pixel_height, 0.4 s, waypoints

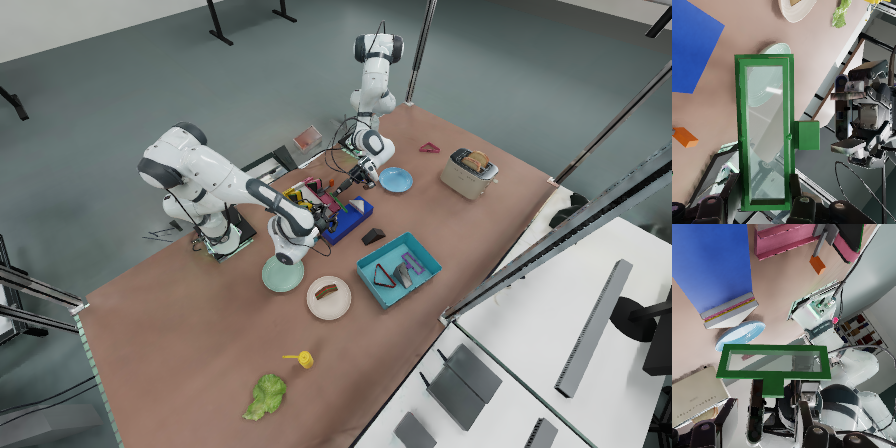R -12 932 692, 47 29 83, -65 -52 55, 46. L -3 951 795, -75 35 -56, 10 -78 -62, 36. Camera 1204, 0 83 55, 100 0 0

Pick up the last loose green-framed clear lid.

R338204258498500500501 L335194253500500500464
